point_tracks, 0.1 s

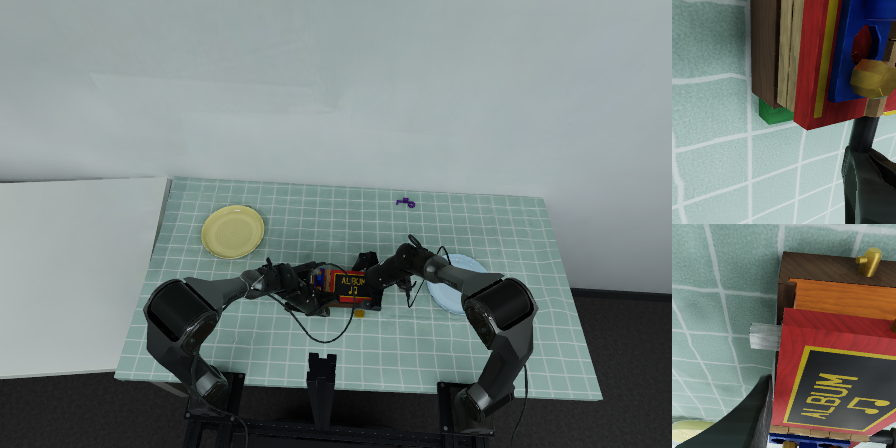R 60 169 1034, -50 42 75, 3 88 -47, 100. L -27 222 998, 46 49 74, 89 -24 -39, 0. Camera 1025, 3 -53 -85
0: (385.7, 272.9, 0.943)
1: (357.2, 266.8, 1.062)
2: (360.0, 310.1, 1.006)
10: (300.8, 294.5, 0.909)
11: (328.9, 310.6, 0.994)
12: (322.1, 311.8, 1.002)

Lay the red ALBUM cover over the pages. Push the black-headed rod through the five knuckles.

0: (385.9, 271.4, 0.941)
1: (357.5, 265.0, 1.060)
2: (358.6, 308.2, 1.002)
10: (300.6, 293.3, 0.911)
11: (328.7, 309.8, 0.996)
12: (321.9, 311.0, 1.004)
